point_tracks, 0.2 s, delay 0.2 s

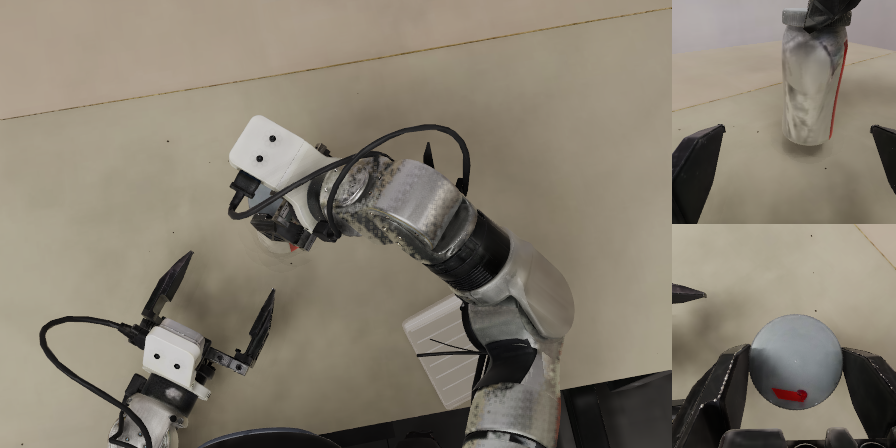R -54 -22 882, -50 -4 86, 49 -84 25, 50. L -102 55 916, 42 -86 29, 91 41 -11, 82. Camera 981, 0 -28 -96
0: (343.6, 202.1, 0.778)
1: (258.0, 231.7, 0.873)
2: (296.2, 169.0, 0.891)
10: (170.5, 396.1, 0.882)
11: (277.2, 304.0, 0.910)
12: (182.2, 260.0, 0.921)

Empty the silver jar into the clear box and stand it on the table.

0: (335.7, 211.3, 0.774)
1: (261.5, 223.1, 0.874)
2: (276.8, 196.4, 0.881)
10: (185.5, 398.7, 0.884)
11: (291.4, 306.0, 0.909)
12: (196.3, 262.3, 0.922)
